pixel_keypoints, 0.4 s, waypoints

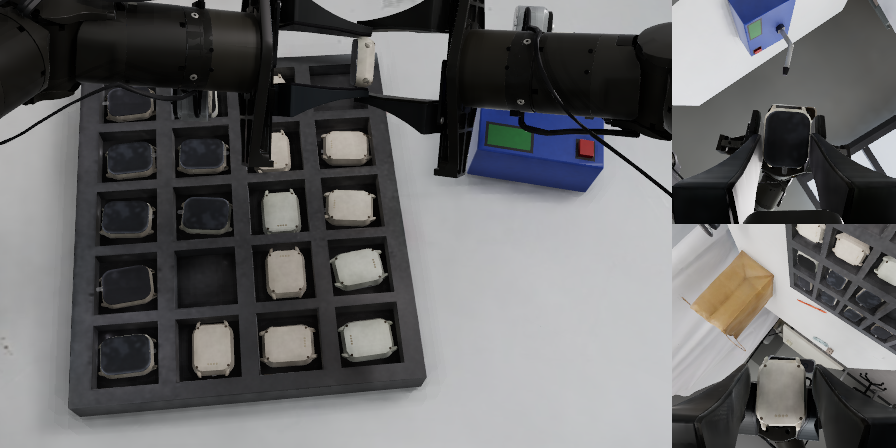R 31 -128 607, -89 -15 44, -6 97 22, 48. L 9 -125 589, 92 -1 39, 5 -99 -14, 38. Camera 724, 5 -41 -91

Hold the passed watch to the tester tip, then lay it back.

R689274500541213503537304496 L357239502513212502510305499
